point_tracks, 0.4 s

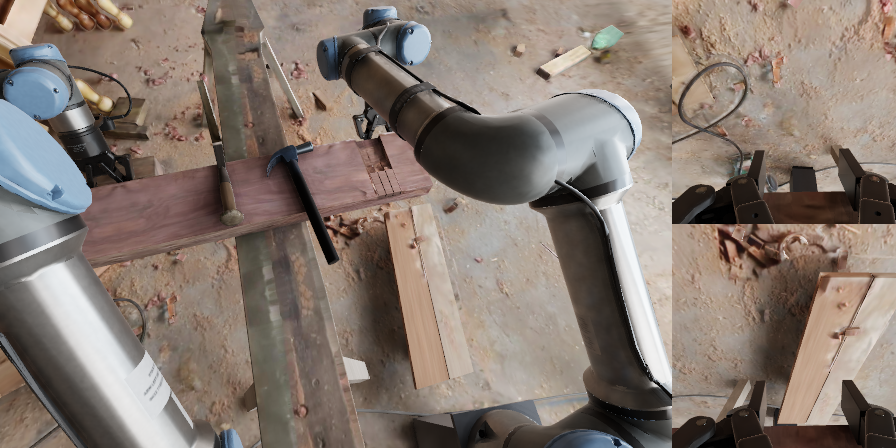R 119 -214 921, 7 80 60, 96 -22 18, 53. L -527 -65 798, 8 80 60, 96 -23 18, 52. Camera 699, 6 -46 -89
0: (379.3, 102.1, 0.849)
1: (366.6, 148.7, 0.915)
2: (391.2, 144.0, 0.928)
10: (89.1, 150.0, 0.726)
11: (131.4, 193.5, 0.804)
12: (99.1, 199.9, 0.792)

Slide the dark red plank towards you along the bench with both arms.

0: (382.0, 105.9, 0.838)
1: (368.9, 152.8, 0.903)
2: (393.7, 148.0, 0.916)
10: (87.2, 155.6, 0.715)
11: (130.3, 199.2, 0.793)
12: (97.4, 205.8, 0.781)
